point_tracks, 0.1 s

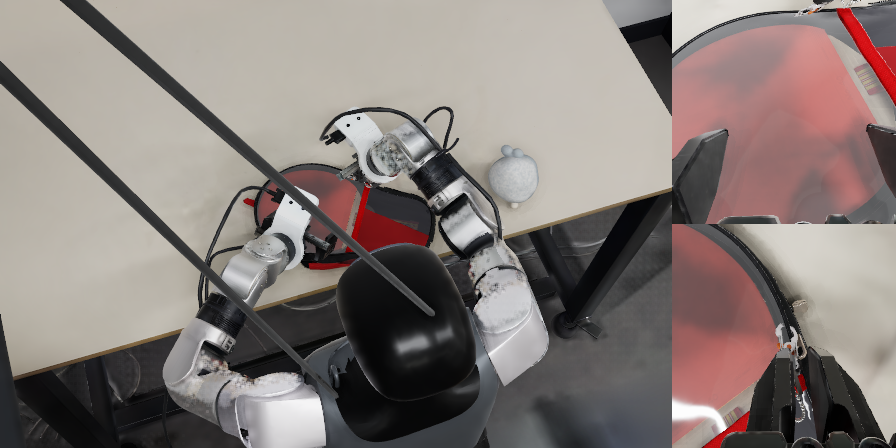R 40 -78 1329, -27 12 96, 78 -55 29, 8. L -36 0 1301, 38 -31 87, 87 45 -22, 77. Camera 1187, 0 -46 -89
0: (385.4, 161.0, 1.214)
1: (354.1, 179.9, 1.325)
2: (367.6, 170.5, 1.333)
10: (278.8, 250.0, 1.196)
11: (340.1, 238.1, 1.290)
12: (286.2, 210.1, 1.311)

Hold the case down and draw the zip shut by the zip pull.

0: (406.4, 165.7, 1.210)
1: (373.5, 185.8, 1.320)
2: (382.3, 178.1, 1.327)
10: (279.4, 255.7, 1.202)
11: (339.8, 246.6, 1.297)
12: (285.7, 219.1, 1.320)
